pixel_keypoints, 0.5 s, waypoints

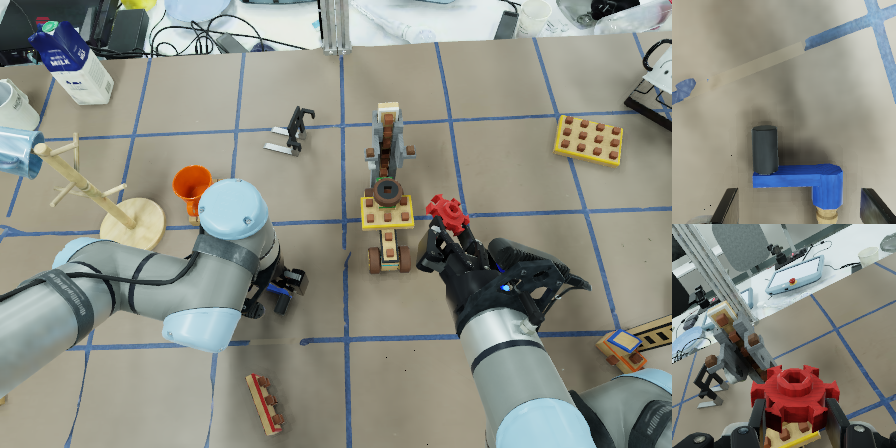R 159 8 599, -6 -62 79, 92 28 28, 43. L -117 106 784, 2 41 91, -94 -30 15, 81. Camera 802, -5 -42 -91

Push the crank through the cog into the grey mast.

R641604500606505510621511490 L429566559414583550465608551
